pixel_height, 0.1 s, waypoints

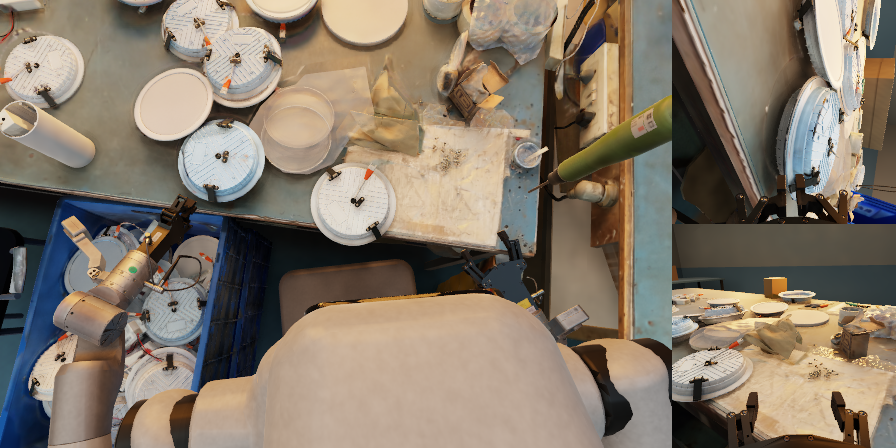R 274 690 81, -46 0 89, 89 0 46, 70. L -288 726 165, 34 49 80, 20 -87 45, 9. Camera 778, 0 98 18, 100 0 0

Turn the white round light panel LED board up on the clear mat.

R486248089500500500500 L194230050517502492499
